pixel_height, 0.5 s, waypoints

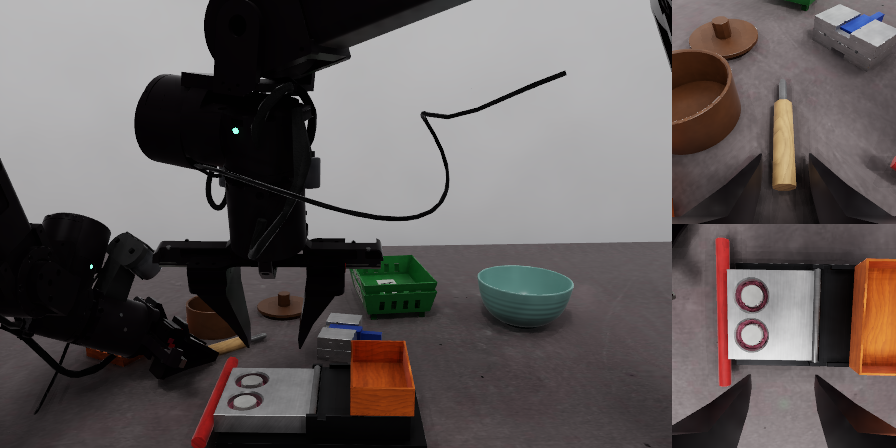R -51 201 449, 0 97 25, 100 1 -2, 41. L -152 295 614, 68 51 53, 62 0 -79, 30. Camera 307, 0 23 97, 100 0 0

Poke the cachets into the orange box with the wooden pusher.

R200395063501501498487 L203349013500499499473
